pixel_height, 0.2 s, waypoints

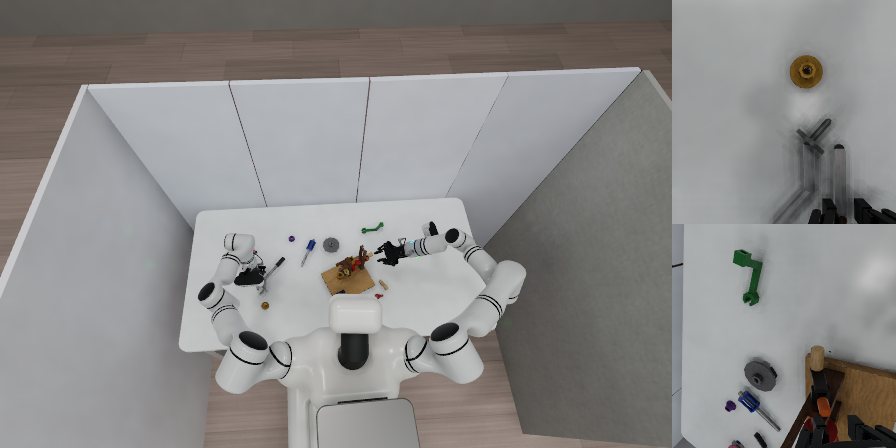R 174 1209 524, -64 75 15, 38 49 -79, 24. L -303 1333 495, 0 100 5, -100 1 -8, 21. Camera 1356, 1 88 48, 100 -1 0

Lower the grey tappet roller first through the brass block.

R379256147500500500501 L257275020500500500499
